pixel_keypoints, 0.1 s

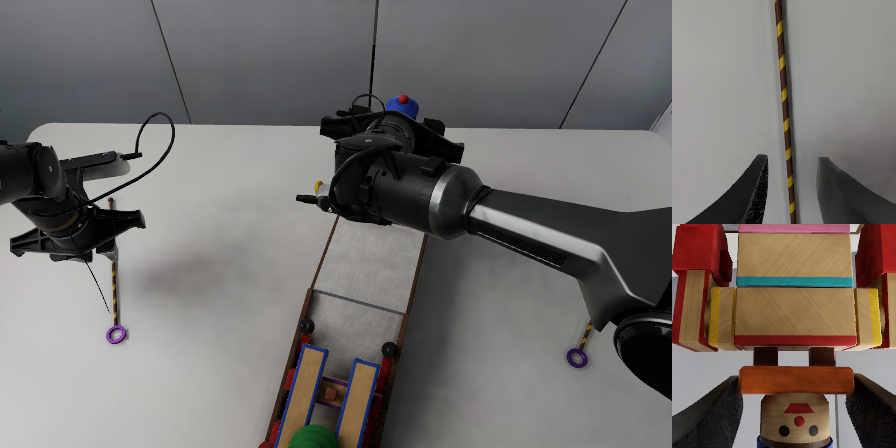R 80 -123 628, 23 -38 90, -96 -23 15, 60. L -344 41 714, -5 43 90, 96 -24 17, 27. Camera 665, 0 -58 -81

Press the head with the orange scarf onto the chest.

R549382487588357491538343488 L229487500280537499251548501
